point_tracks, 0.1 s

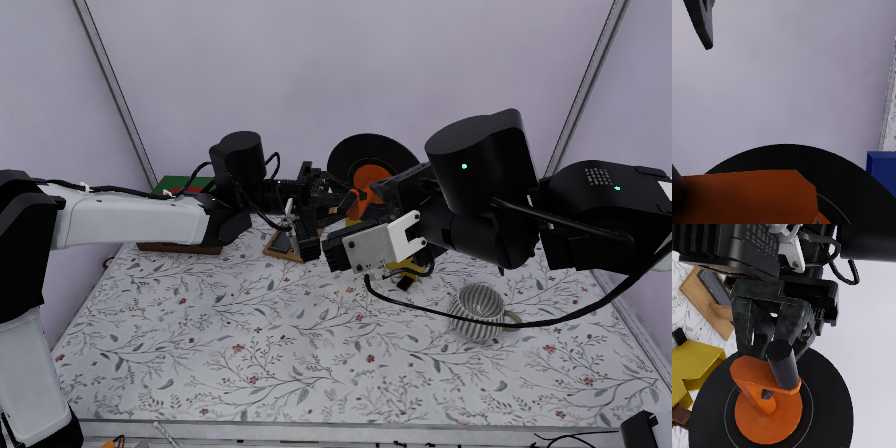R 59 -27 478, -48 -20 85, -30 -88 -38, 45. L 35 -34 578, 99 6 -11, 3 76 65, 20. Camera 654, -2 -76 -65
0: (453.9, 220.7, 0.376)
1: (389.4, 225.2, 0.491)
2: (376.2, 178.8, 0.466)
10: (282.5, 197.8, 0.591)
11: (359.0, 211.7, 0.591)
12: (359.2, 191.0, 0.565)

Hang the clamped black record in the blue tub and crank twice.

0: (440.9, 234.6, 0.379)
1: (381.1, 233.5, 0.495)
2: (362.7, 191.6, 0.467)
10: (284.0, 200.2, 0.596)
11: (359.8, 209.7, 0.590)
12: (360.1, 199.4, 0.578)
